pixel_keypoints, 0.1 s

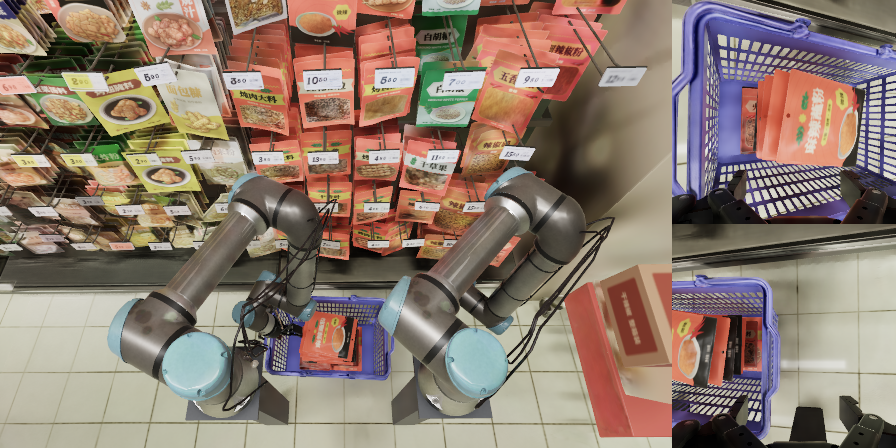R 268 389 1438, -16 49 85, 99 9 13, 87. L -169 424 1502, 42 46 78, 91 -19 -37, 88. Camera 1857, -2 -50 -87

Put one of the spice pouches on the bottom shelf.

R585646500559659500588661500 L438655502466665502445668500
